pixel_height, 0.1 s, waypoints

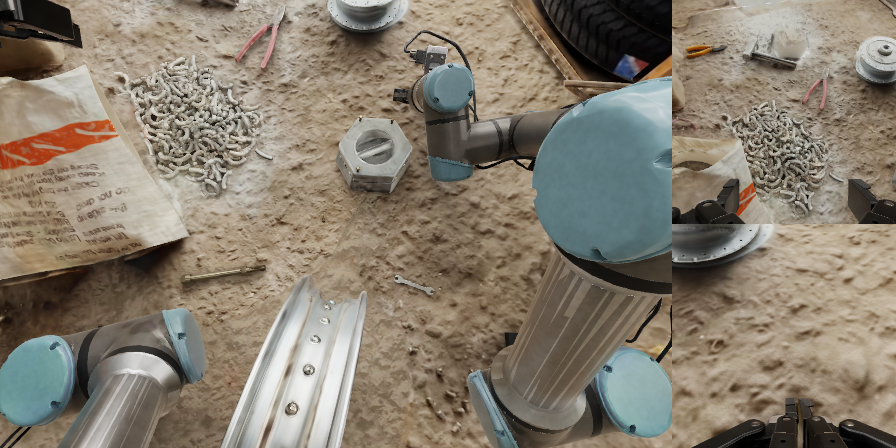R 196 736 539, 5 84 54, 99 2 -12, 6. L -335 320 315, 1 86 51, 100 -1 -1, 88. Camera 770, 0 96 29, 100 0 0

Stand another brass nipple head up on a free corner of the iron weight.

R418097055486510513494 L038038450500500500501
